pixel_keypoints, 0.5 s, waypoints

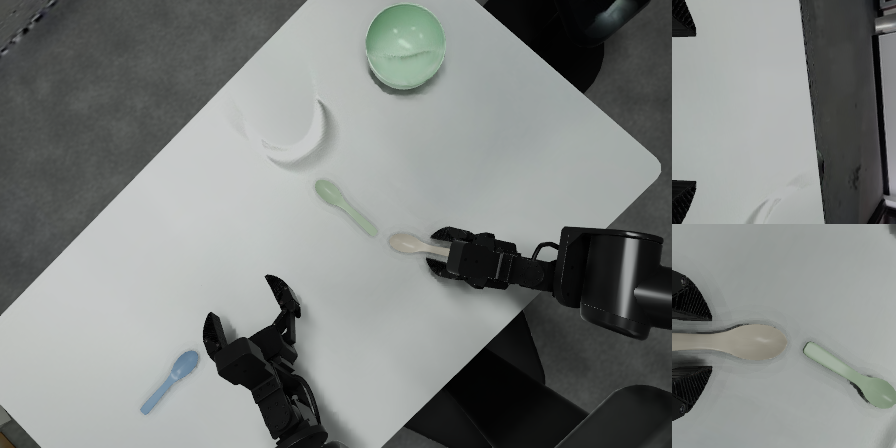R 192 49 853, -47 -11 87, 21 -98 -2, 37. L -164 115 763, -43 -64 64, 83 -55 1, 105. Camera 880, 0 -6 -100

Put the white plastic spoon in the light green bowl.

R645555507595557506600518506
